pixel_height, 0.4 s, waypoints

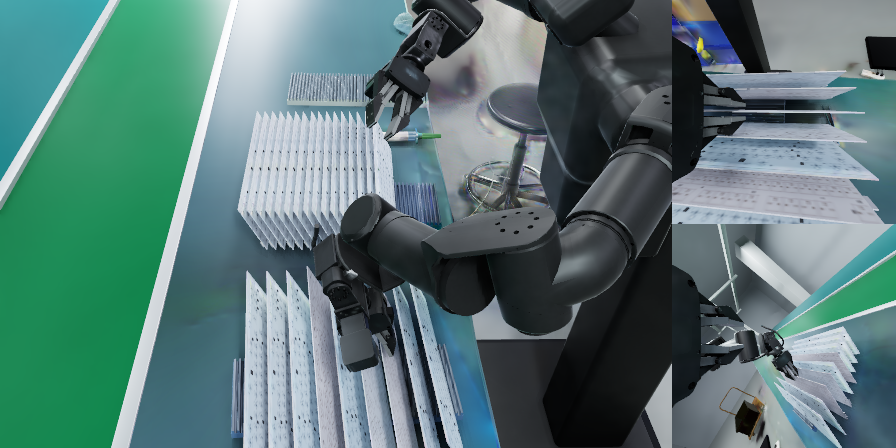R 80 596 896, -36 30 -88, 81 56 -15, 29. L 78 868 646, 36 93 3, -93 36 -9, 16. Camera 983, 0 67 74, 100 0 0

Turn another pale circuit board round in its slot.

R383125388500500500501 L385351105500500500491
